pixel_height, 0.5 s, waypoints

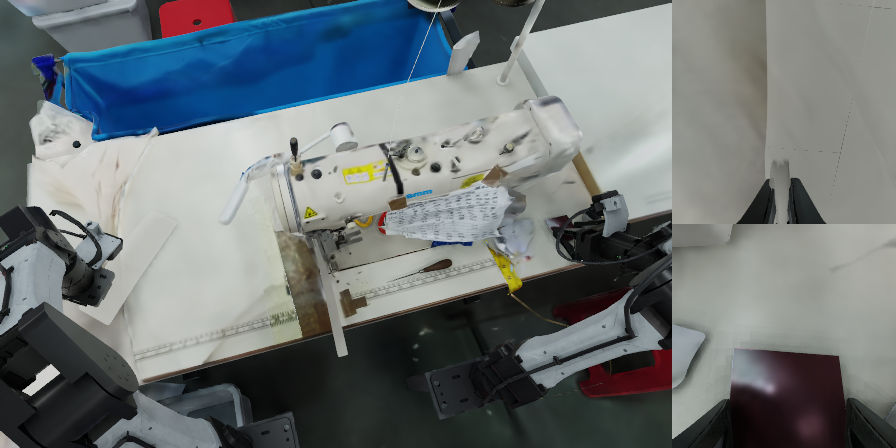R 489 792 301, -36 71 61, 92 16 36, 55. L -470 763 165, -27 96 -3, 93 25 -27, 8. Camera 811, 0 93 37, 100 0 0

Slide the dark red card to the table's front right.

R578240018514493487494 L044297061508477489494
